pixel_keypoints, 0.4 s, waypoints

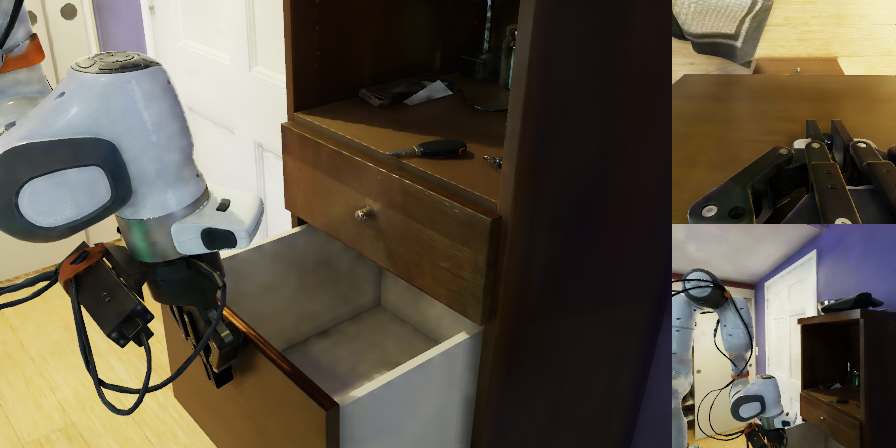R -126 155 756, 16 84 52, -61 -32 72, 12. Camera 513, 0 -89 -46

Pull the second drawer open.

R321600464350749468342735457
